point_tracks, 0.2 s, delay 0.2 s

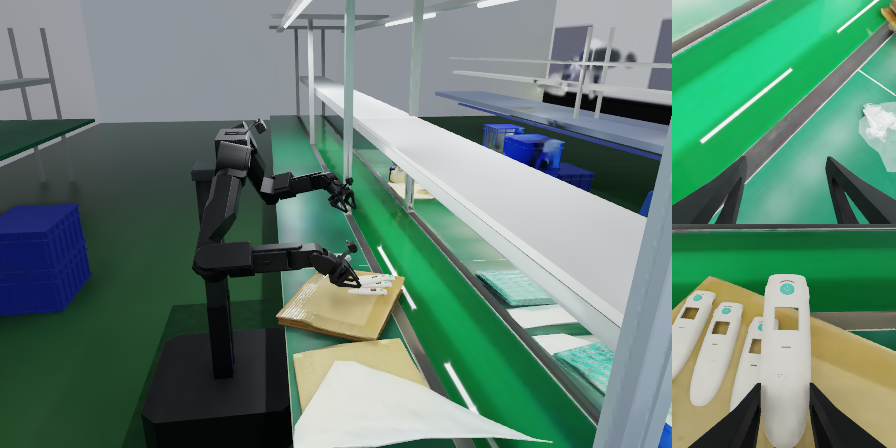R 67 189 1536, 79 54 28, 11 33 -94, 35. L 62 -69 2114, 59 79 -20, -61 26 -75, 63. Camera 810, 0 -94 -34
0: (327.2, 263.1, 1.502)
1: (355.5, 278.6, 1.562)
2: (358.0, 286.3, 1.510)
10: (334.2, 187.8, 2.138)
11: (344.4, 210.9, 2.083)
12: (355.3, 206.4, 2.145)

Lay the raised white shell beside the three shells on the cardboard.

0: (326.5, 267.2, 1.506)
1: (355.6, 283.9, 1.557)
2: (356.7, 291.0, 1.511)
10: (334.2, 187.7, 2.138)
11: (344.5, 210.8, 2.083)
12: (355.3, 206.4, 2.145)
